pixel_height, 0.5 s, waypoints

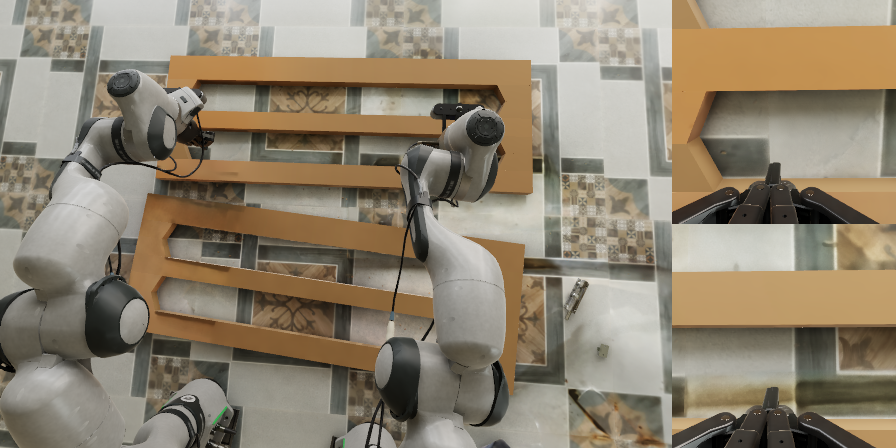R 239 939 321, 1 98 21, 100 0 -6, 0. L -459 940 359, 1 100 0, 100 -1 -7, 0. Camera 1003, -6 99 12, 100 6 0

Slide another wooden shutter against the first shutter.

R438155050500500500501 L206148050500499500501
